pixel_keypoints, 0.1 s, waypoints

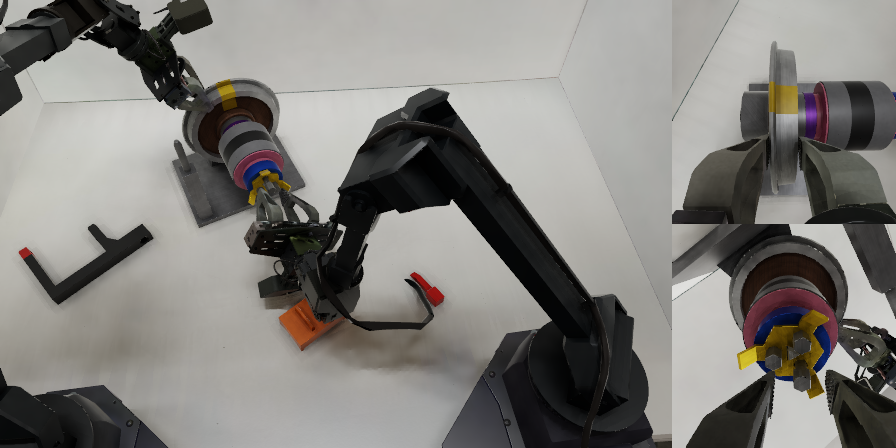R -97 -44 752, -45 -73 51, -75 0 -66, 32. L -215 -202 785, 45 32 83, 44 74 -52, 23. Camera 715, -1 -56 -83

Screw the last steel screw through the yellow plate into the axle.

R469541503452456504422453500 L312250500371322508367310493
